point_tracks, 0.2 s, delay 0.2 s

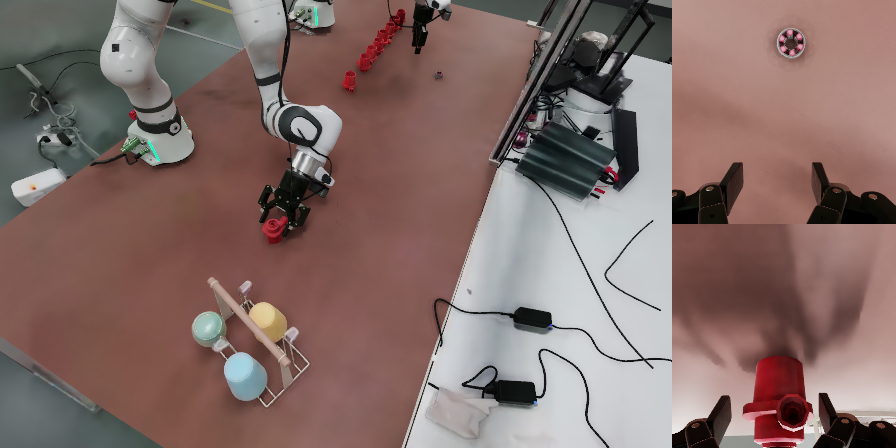R -176 13 1004, -46 88 16, 83 48 -29, 77. L 331 -728 1497, -5 62 79, 5 79 -61, 58. Camera 859, 6 -60 -80
0: (291.7, 190.1, 0.986)
1: (259.3, 220.1, 1.018)
2: (286.5, 237.2, 0.990)
10: (422.7, 17.2, 1.403)
11: (417.6, 52.8, 1.473)
12: (414.2, 43.6, 1.521)

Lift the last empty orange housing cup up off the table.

0: (292.8, 189.1, 0.984)
1: (260.3, 219.3, 1.016)
2: (287.8, 236.4, 0.988)
10: (440.4, 19.5, 1.400)
11: (434.1, 54.9, 1.472)
12: (429.9, 45.3, 1.519)
